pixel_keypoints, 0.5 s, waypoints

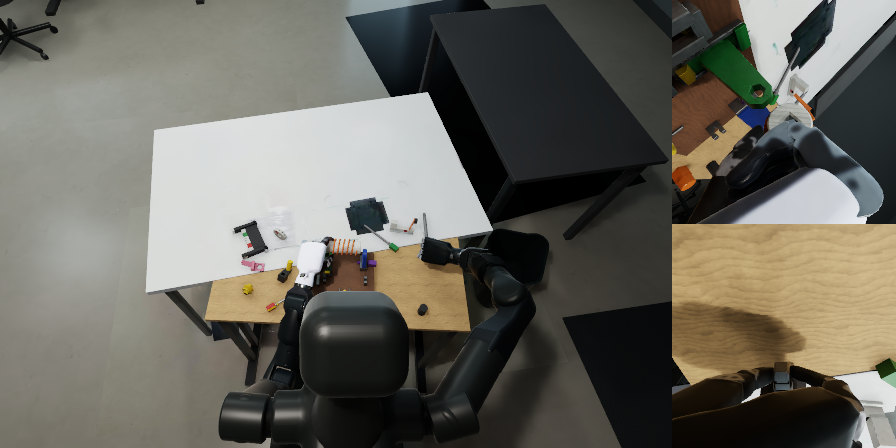R 321 109 1387, 7 14 99, -99 -7 8, 11, tips -22 109 162, -23 142 178, -27 98 112, -47 103 114, -64 103 107. L -14 80 1278, 75 -11 65, 4 -97 -22, 45, tips 48 103 159, 50 171 163, 42 111 103, 62 113 95, 77 117 89. Camera 1272, 0 -52 -85

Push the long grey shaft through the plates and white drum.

R607494431591507436586502433i500500500m500500500 L466547501496533505495542497t500500500i500500500
